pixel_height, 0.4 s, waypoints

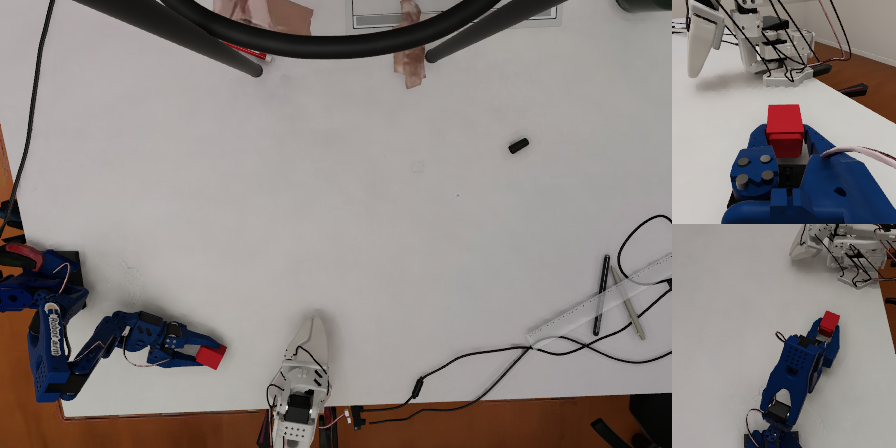R -216 733 -420, 84 26 -48, -50 1 -87, 29. Camera 758, 0 97 -26, 100 0 0

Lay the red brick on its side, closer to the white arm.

R209352021499500500471
